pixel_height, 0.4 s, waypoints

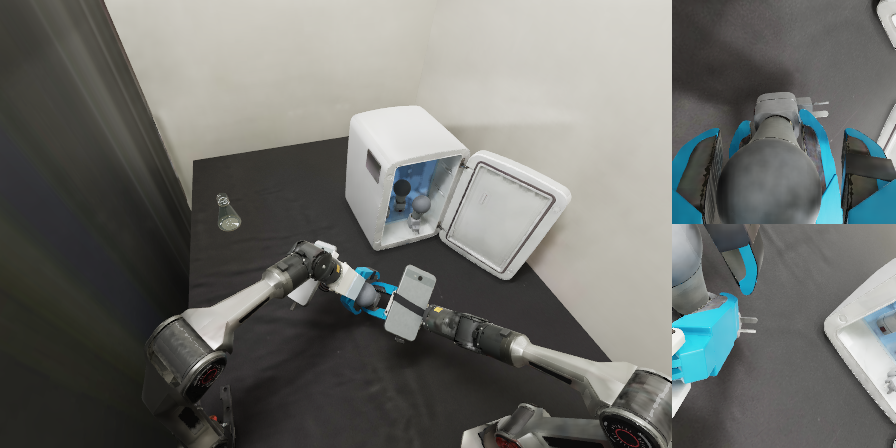R 115 777 458, -57 54 62, 41 -46 78, 40. L 100 741 452, 41 85 32, 49 -50 72, 85. Camera 869, 2 73 68, 100 -3 0

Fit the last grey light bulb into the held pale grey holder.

R375299079497504496460 L354285179499496501501
